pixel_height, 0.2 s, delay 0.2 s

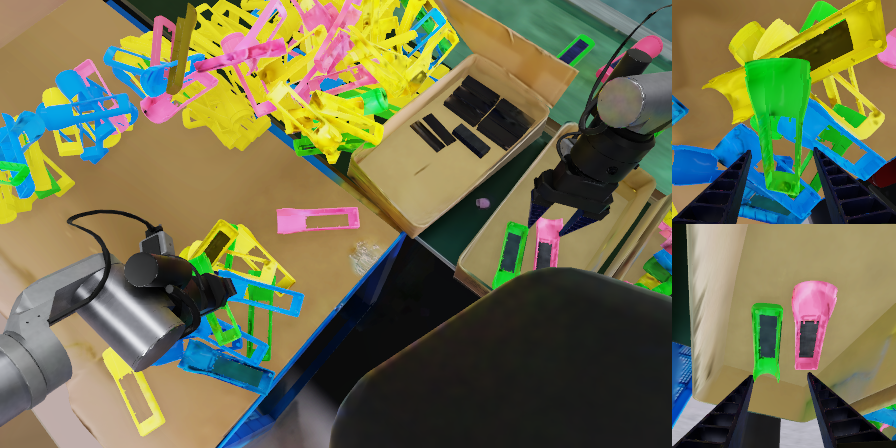R 389 772 279, -13 96 -25, 97 7 -24, 58. L -211 744 136, 4 97 25, 90 -14 40, 63. Camera 878, 0 94 35, 100 0 0

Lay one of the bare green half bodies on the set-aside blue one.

R498217172499501516501 L213302115500500500460
